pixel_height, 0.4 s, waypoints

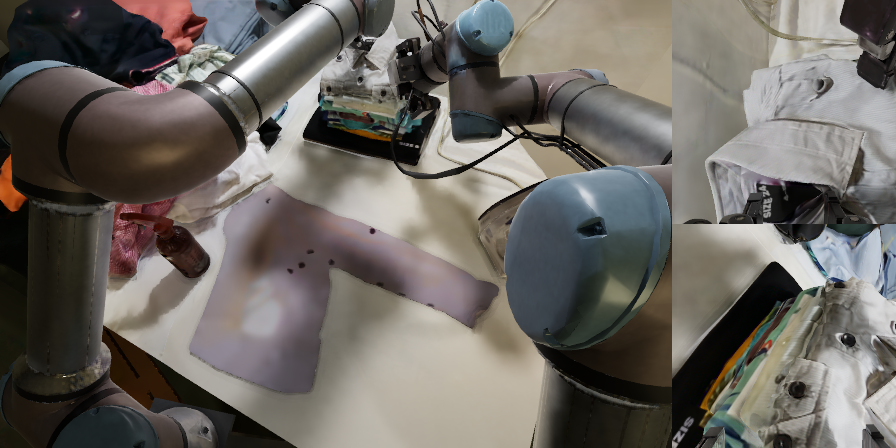R 88 578 690, -32 78 54, -18 -61 77, 87. L 17 521 807, 30 90 30, -40 41 -82, 43. Camera 764, -8 85 52, 100 9 0

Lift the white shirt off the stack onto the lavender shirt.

R400090187500500500496 L365037243500500500495
